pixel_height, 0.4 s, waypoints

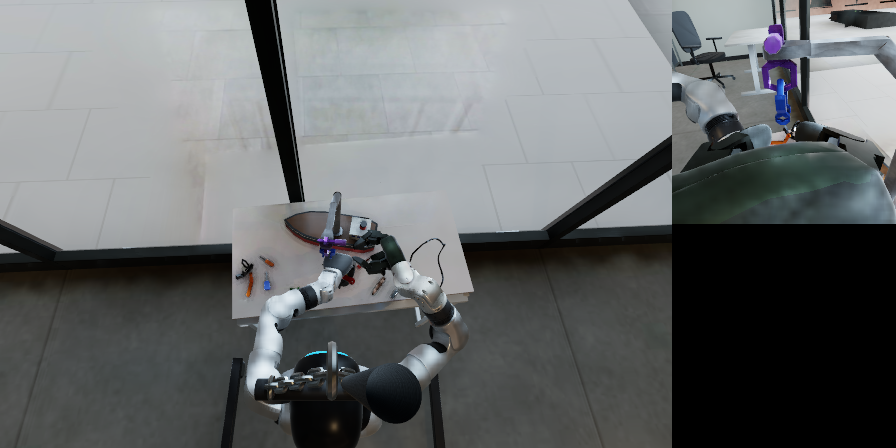R 60 790 288, -98 19 8, 9 7 99, 20, tips -29 72 131, -24 94 129, -57 44 58. L 49 1054 295, 38 88 -28, 46 8 89, 16, tips 22 66 120, 22 86 124, 50 34 46. Camera 1100, 1 91 42, 100 -1 0

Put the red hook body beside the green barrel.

R357253310501500500506t500501500i500499500 L351280032503502500484
